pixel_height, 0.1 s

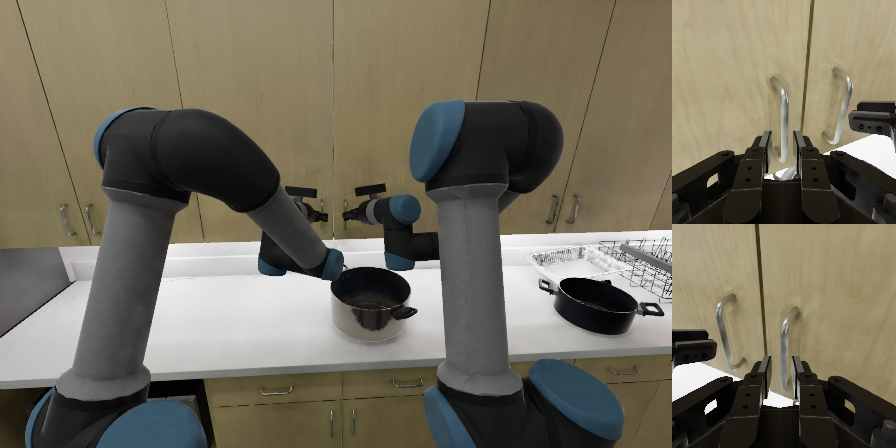R 45 343 984, -46 34 82, 87 0 49, 20. L -60 345 976, 34 34 88, 93 0 -36, 20. Camera 784, 0 36 93, 100 0 0

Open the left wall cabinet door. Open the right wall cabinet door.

R347215432500500500500 L321216431500500500500
